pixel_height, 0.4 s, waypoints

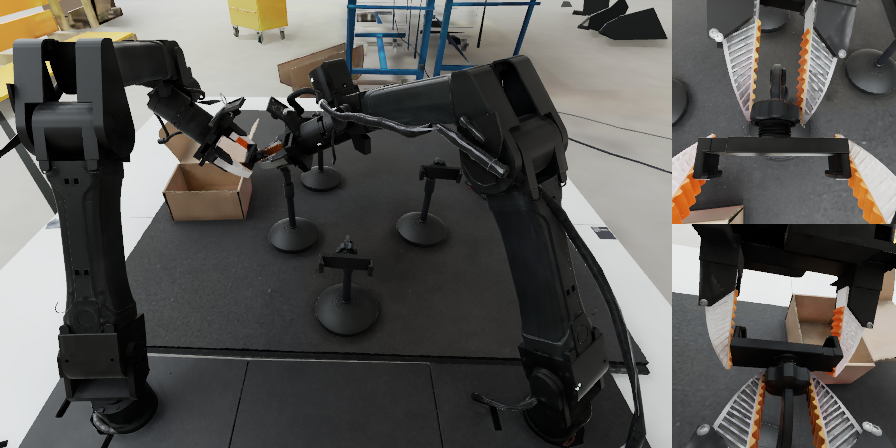R -135 356 615, -87 47 13, 5 -18 98, 27. L -168 364 617, 76 65 -4, -5 0 -100, 73. Camera 561, 0 65 76, 100 0 0

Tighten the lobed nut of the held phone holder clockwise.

R266157205500500500487 L250160197500500500484
